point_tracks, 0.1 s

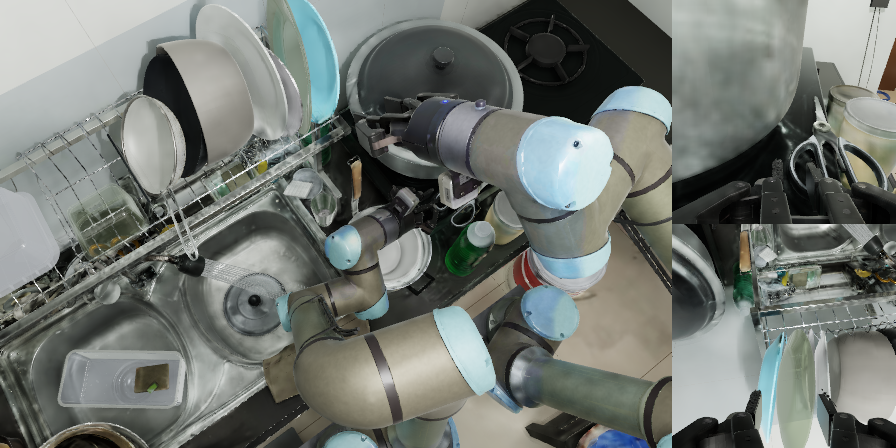R 54 -149 700, -50 -32 80, -83 45 -34, 48. L 220 -58 1196, 69 -35 64, 65 70 -31, 22. Camera 1264, 0 -36 -93
0: (434.0, 129.1, 0.604)
1: (395.6, 104.2, 0.711)
2: (355.2, 123.4, 0.688)
10: (399.9, 216.8, 1.120)
11: (437.8, 205.0, 1.190)
12: (425.1, 192.6, 1.203)

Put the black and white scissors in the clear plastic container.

0: (434.0, 129.0, 0.604)
1: (395.5, 104.3, 0.711)
2: (355.4, 123.3, 0.688)
10: (402.4, 215.1, 1.123)
11: (440.3, 203.8, 1.193)
12: (427.7, 191.4, 1.206)
